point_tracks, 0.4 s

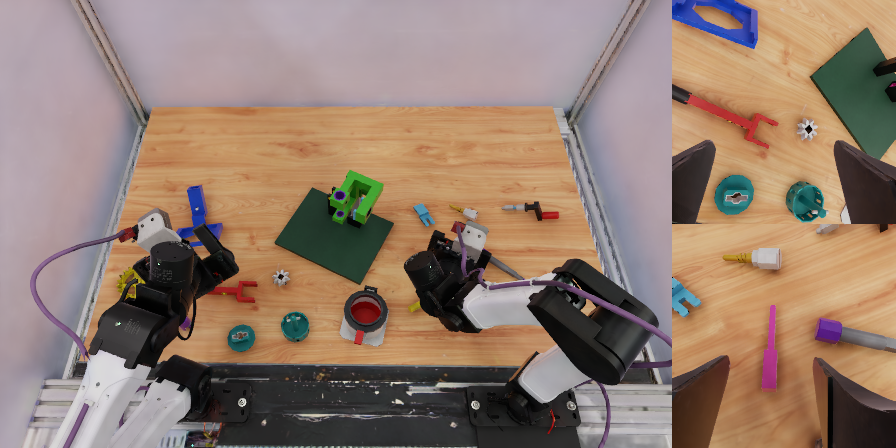R 259 63 1002, 45 -57 69, 89 37 -27, 64. L -233 73 855, -6 -41 91, 86 -48 -16, 88. Camera 954, -2 -52 -86
0: (441.8, 291.6, 0.920)
1: (439.9, 246.0, 1.014)
2: (477.9, 261.5, 0.991)
10: (192.5, 301.7, 0.745)
11: (231.6, 250.5, 0.846)
12: (182.6, 278.7, 0.863)

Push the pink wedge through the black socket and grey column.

0: (440.3, 293.5, 0.934)
1: (442.0, 250.7, 1.027)
2: (471.2, 262.9, 1.010)
